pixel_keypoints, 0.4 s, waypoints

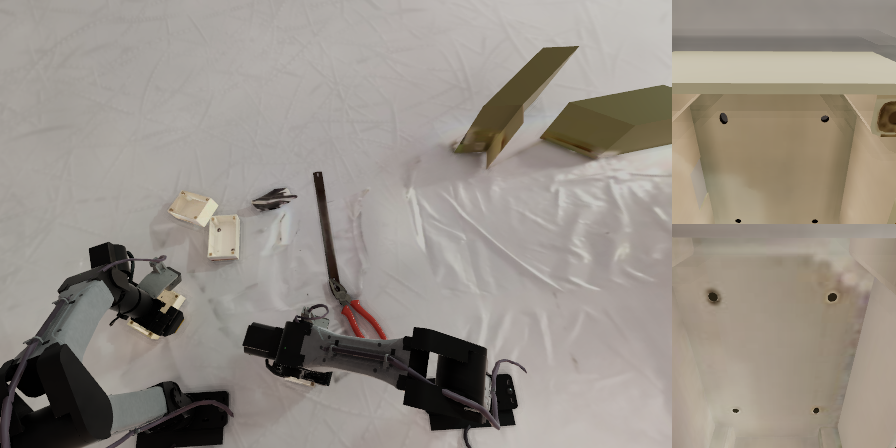R -68 314 805, -3 52 85, 97 23 -10, 67. L -419 206 855, 1 41 91, 89 41 -19, 93. Camera 886, 0 -39 -92

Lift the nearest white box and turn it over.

R481685463451704445481713470 L282600435335638439296599451
